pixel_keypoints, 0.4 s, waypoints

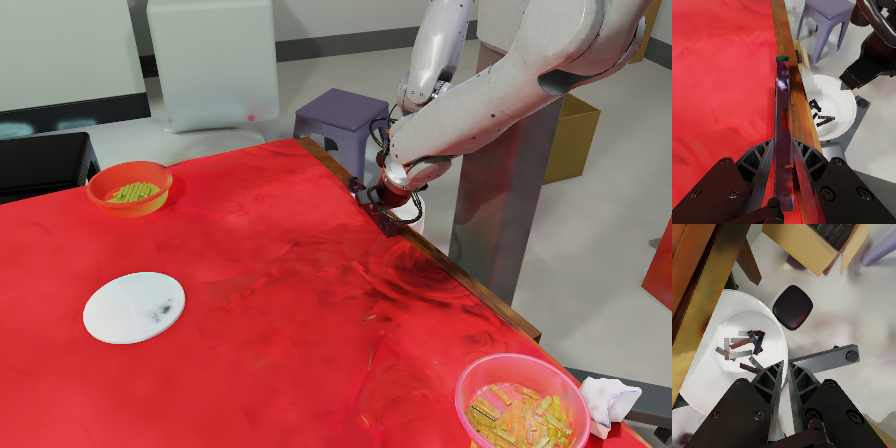R 167 -77 1313, -5 74 67, 52 -55 65, 3. L 90 -23 1141, -21 39 90, 92 -24 32, 21. Camera 683, 0 -80 -59

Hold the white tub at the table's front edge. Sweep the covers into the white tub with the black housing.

R578387500570454502572448498 L560444499550481498535487500
